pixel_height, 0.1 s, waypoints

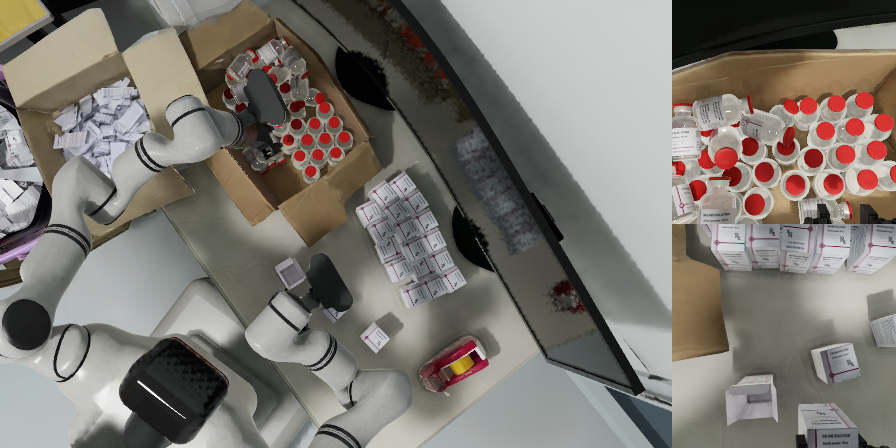R -72 1244 -56, 0 100 0, 50 0 -87, 40. L -121 1263 280, 28 95 14, 46 0 -89, 31. Camera 1396, 0 100 9, 100 0 0

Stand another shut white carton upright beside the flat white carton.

R282317104501499501493 L272138133500500500500
